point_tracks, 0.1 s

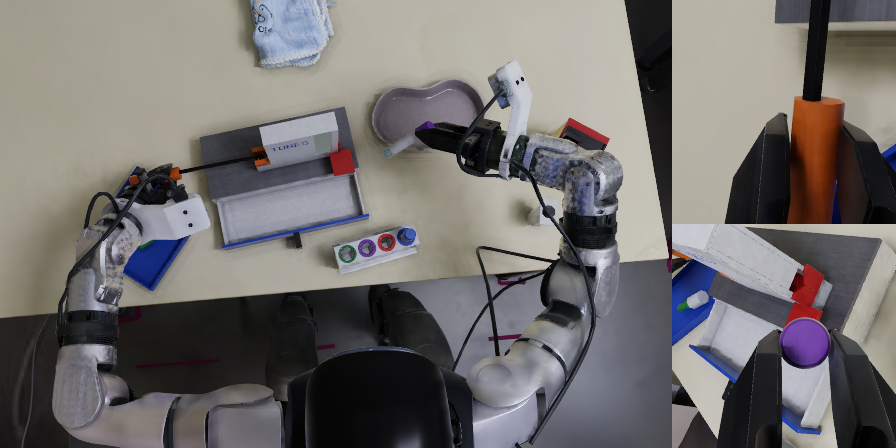R 120 -118 784, -85 -29 44, 52 -40 75, 16. L -243 -70 868, 24 -60 76, 15 80 59, 18. Camera 921, 0 -15 -99
0: (515.7, 156.9, 0.732)
1: (420.8, 139.2, 0.771)
2: (431.9, 131.4, 0.798)
10: (128.6, 225.7, 0.776)
11: (174.1, 186.9, 0.879)
12: (166.0, 165.0, 0.856)

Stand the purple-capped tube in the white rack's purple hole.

0: (519.7, 162.2, 0.711)
1: (425.5, 147.4, 0.764)
2: (432.4, 140.6, 0.777)
10: (128.5, 225.5, 0.776)
11: (172.1, 181.7, 0.873)
12: (167.9, 170.2, 0.862)
